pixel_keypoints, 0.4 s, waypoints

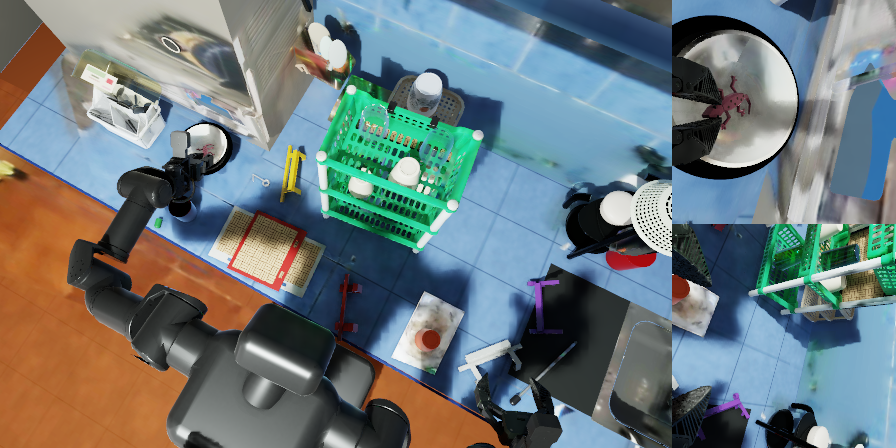R 387 330 1014, 9 -62 78, 99 10 -3, 95. L -433 -223 1472, 8 -41 91, 99 12 -3, 15. Camera 1435, 0 -27 -96

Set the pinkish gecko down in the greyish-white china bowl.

L356417501373402501367401501
